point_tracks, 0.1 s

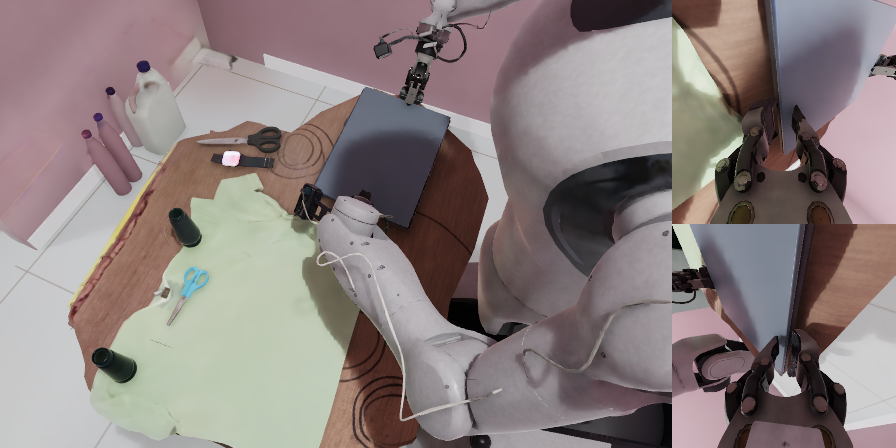R 180 -300 1160, -30 90 31, 13 -29 95, 17. L 52 -36 1024, 13 -19 97, 37 -90 -23, 19. Camera 905, 0 -51 -86
0: (427.1, 52.1, 1.122)
1: (409.3, 102.0, 1.142)
2: (409.1, 101.3, 1.177)
10: (355.5, 217.1, 0.907)
11: (363.6, 198.9, 1.020)
12: (356.8, 215.4, 1.029)

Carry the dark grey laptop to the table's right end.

0: (425.5, 52.9, 1.118)
1: (406.9, 102.4, 1.141)
2: (406.6, 102.2, 1.164)
10: (358.5, 208.6, 0.903)
11: (366.8, 191.0, 1.014)
12: (361.4, 203.3, 1.022)
